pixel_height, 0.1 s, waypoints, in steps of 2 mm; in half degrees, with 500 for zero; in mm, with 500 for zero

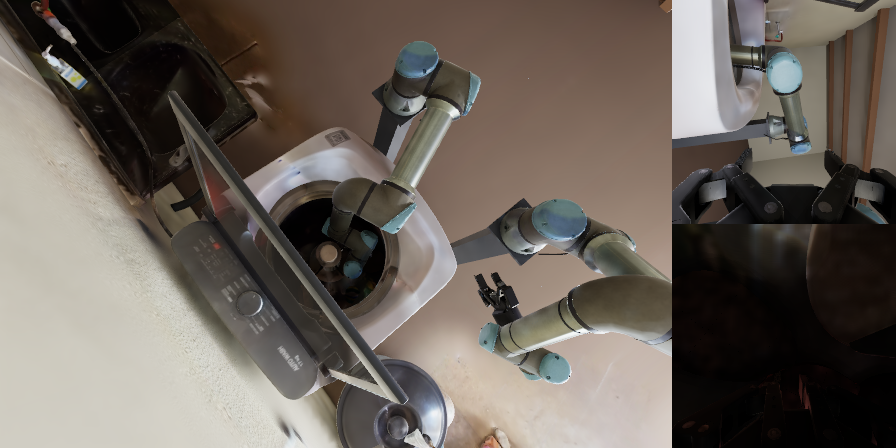R 118 1778 233, 16 88 45, -94 -1 35, 23. L 453 1140 57, -43 -5 90, 13 -99 1, 88. Camera 1806, 0 98 18, 100 0 0

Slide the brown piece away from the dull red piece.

R361244013500500500499 L486274333500500500500
